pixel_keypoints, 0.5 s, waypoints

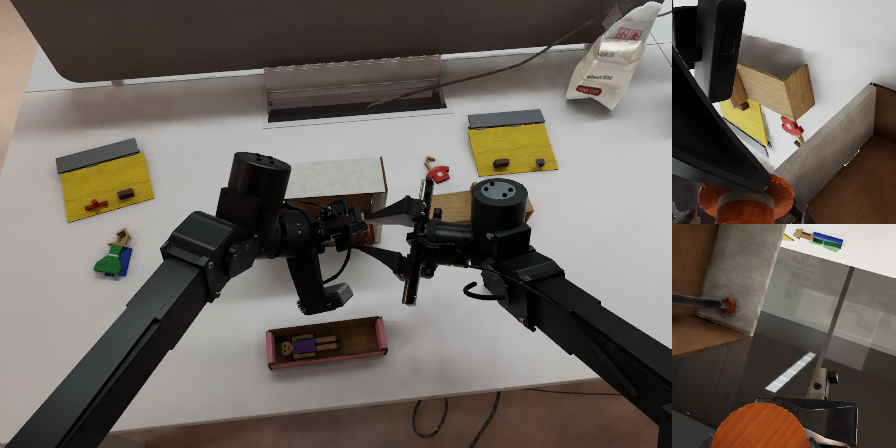R 39 14 671, -93 -10 35, -20 95 -25, 35. L 19 10 664, 70 -1 72, -69 24 68, 38. Camera 756, 0 -50 -87

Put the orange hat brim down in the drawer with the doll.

R616530500531490499525542501 L446514500506512487523505512
